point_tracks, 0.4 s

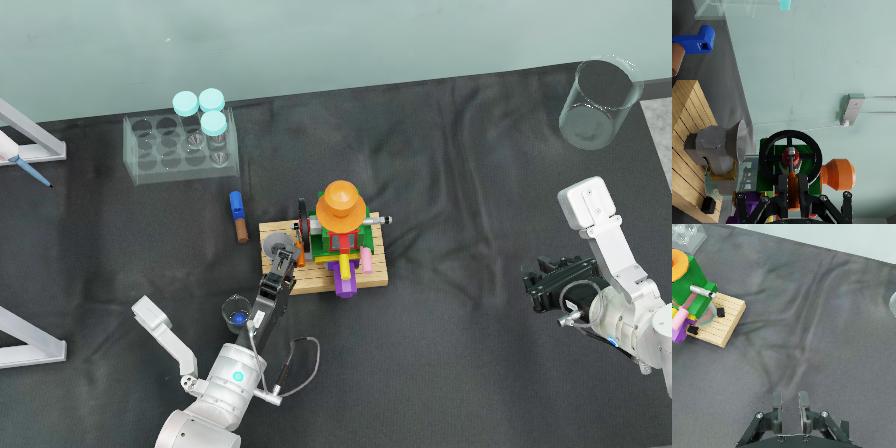R 240 55 986, -33 -25 91, 88 -42 21, 16. L -56 43 1048, 38 -83 41, 0 -45 -89, 10. Camera 1083, 0 -44 -90
0: (602.6, 305.4, 0.877)
1: (526.5, 277.1, 0.982)
2: (551.8, 264.0, 0.989)
10: (250.7, 342.7, 0.999)
11: (291.0, 253.1, 1.035)
12: (292.1, 262.9, 1.062)

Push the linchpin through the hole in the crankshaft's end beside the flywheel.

0: (602.5, 305.4, 0.876)
1: (526.7, 277.1, 0.982)
2: (551.7, 264.1, 0.989)
10: (246.1, 342.1, 0.997)
11: (289.3, 255.5, 1.039)
12: (290.0, 262.2, 1.057)
